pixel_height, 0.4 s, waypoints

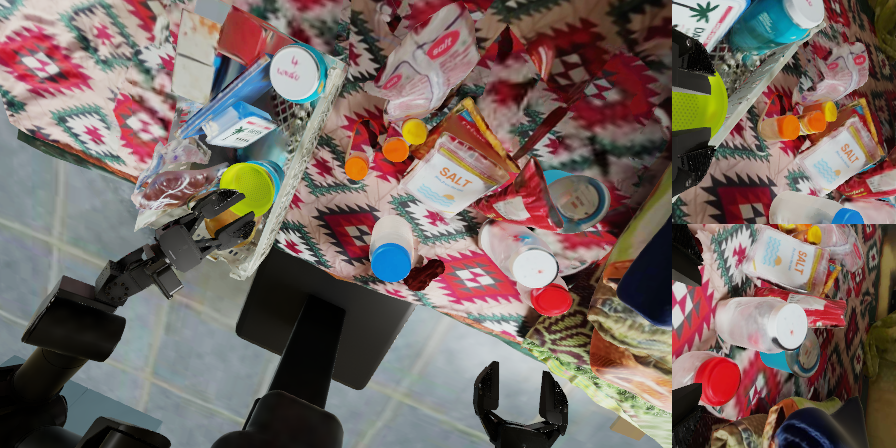R 263 586 -485, 9 60 80, 99 0 -11, 82. L -279 613 -214, 65 68 35, 34 14 -93, 30. Camera 797, -15 92 -36, 99 16 0

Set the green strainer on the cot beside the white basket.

R521361211500500500499 L233223158499523508499
